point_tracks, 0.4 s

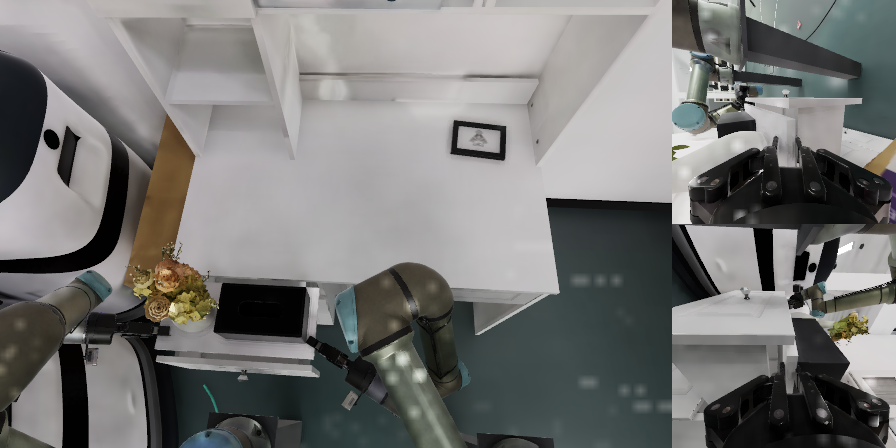R -59 298 1051, -85 -47 23, -5 -37 -93, 16. L -446 277 1077, 89 16 42, -45 31 84, 28. Camera 1057, -5 -40 -92
0: (353.8, 368.2, 1.023)
1: (313.5, 342.9, 1.068)
2: (312.0, 341.4, 1.035)
10: (111.3, 328.9, 1.027)
11: (162.4, 332.3, 1.097)
12: (164.3, 330.6, 1.057)

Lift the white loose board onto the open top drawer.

0: (354.1, 368.6, 1.048)
1: (314.4, 343.6, 1.086)
2: (313.6, 342.6, 1.067)
10: (116.9, 330.4, 1.052)
11: (166.9, 333.6, 1.111)
12: (167.8, 332.8, 1.094)
